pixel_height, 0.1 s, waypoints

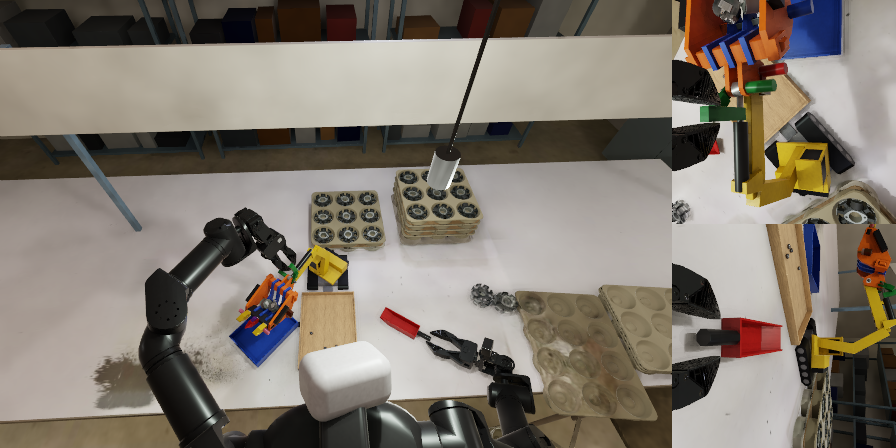R 359 1228 460, -82 25 51, 53 0 85, 38. L -155 945 606, 36 93 1, 62 -25 74, 17. Camera 1258, 0 77 64, 100 0 0

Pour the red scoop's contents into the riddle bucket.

R431338030500500500501 L288262313502501500483
